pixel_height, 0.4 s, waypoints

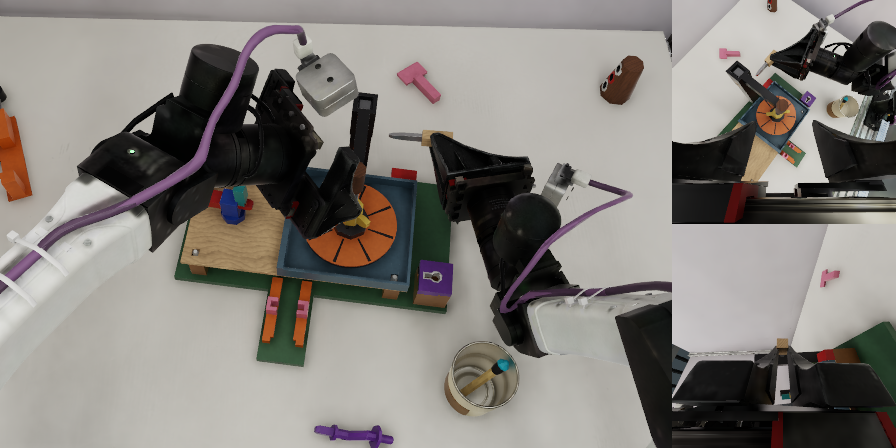R 164 718 467, -15 10 98, 6 99 -9, 15. L 21 641 374, 77 51 38, 52 -17 -84, 91. Camera 863, 4 90 44, 100 -4 0

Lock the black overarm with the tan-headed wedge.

R439134171510502506485 L330177222500500500501
